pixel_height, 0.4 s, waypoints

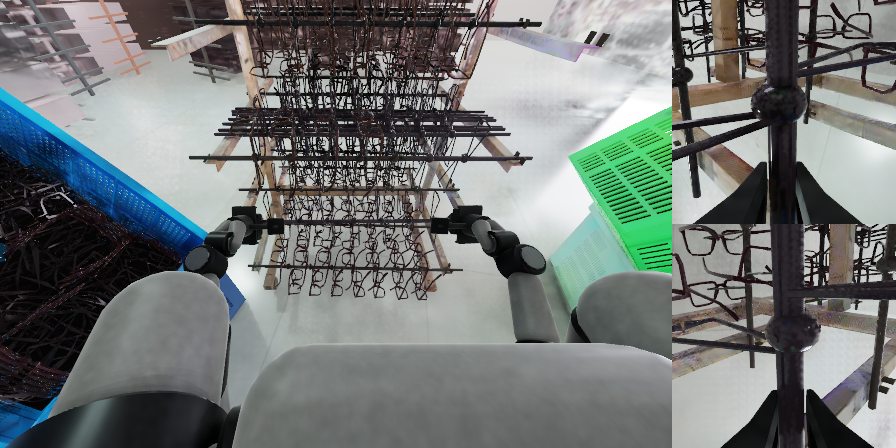R 343 497 498, -14 61 78, -1 -79 61, 13. L -227 501 495, 14 62 77, 1 78 -63, 13. Base. Camera 974, 0 72 70, 100 0 0

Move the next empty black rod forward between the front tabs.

R449222475500500501495 L260222473501500501495 B500500500
